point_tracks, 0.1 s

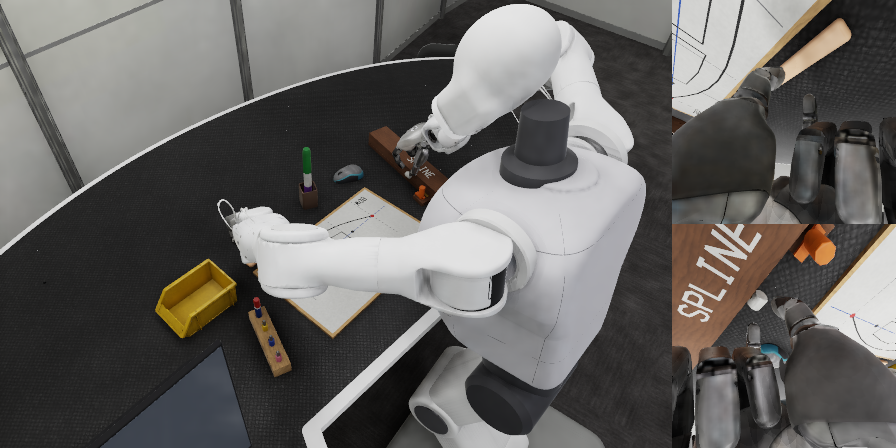R 214 -164 1592, 3 67 74, 53 62 -58, 30, tips -52 -77 196, -49 -114 196, -28 -79 95, -8 -80 88, 11 -87 81. L -197 50 1410, 9 61 79, -73 -50 47, 33, tips -50 78 191, -49 121 192, -26 85 90, -5 87 85, 13 92 75. Camera 1111, 0 -69 -73
0: (410.4, 137.7, 1.503)
1: (402.4, 164.7, 1.607)
2: (412.6, 174.1, 1.578)
3: (-0.052, -0.077, 0.196)
4: (-0.049, -0.114, 0.196)
5: (-0.028, -0.079, 0.095)
6: (-0.008, -0.080, 0.088)
7: (0.011, -0.087, 0.081)
10: (252.0, 214.8, 1.316)
11: (255.2, 237.8, 1.423)
12: (268.5, 248.1, 1.398)
13: (-0.050, 0.078, 0.191)
14: (-0.049, 0.121, 0.192)
15: (-0.026, 0.085, 0.090)
16: (-0.005, 0.087, 0.085)
17: (0.013, 0.092, 0.075)

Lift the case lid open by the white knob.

0: (411.3, 142.3, 1.517)
1: (403.1, 168.5, 1.621)
2: (413.8, 178.3, 1.590)
3: (-0.052, -0.078, 0.196)
4: (-0.049, -0.113, 0.196)
10: (251.9, 214.8, 1.316)
11: (254.9, 237.5, 1.423)
12: (268.9, 248.4, 1.397)
13: (-0.049, 0.079, 0.191)
